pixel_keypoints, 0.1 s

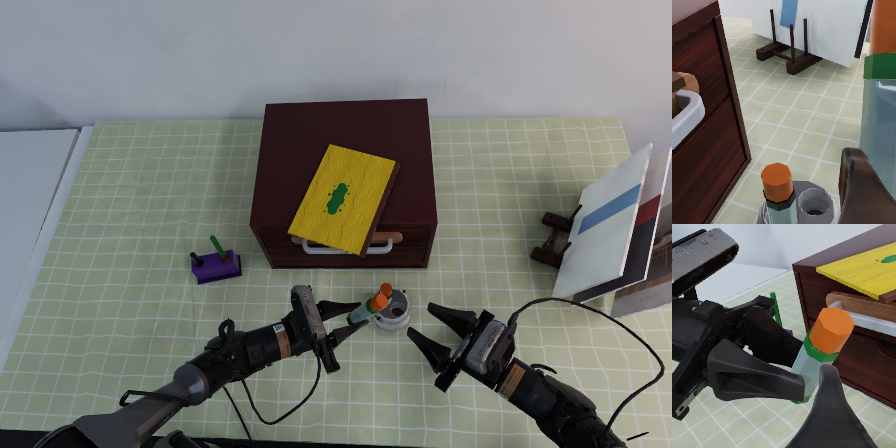R 137 151 711, -77 -46 44, 64 -59 49, 49. L 36 154 776, 92 -23 33, 35 85 -38, 24. Camera 945, -8 -48 -88

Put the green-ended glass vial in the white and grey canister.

R654708503568674492590623503 L458661493530645486527628476
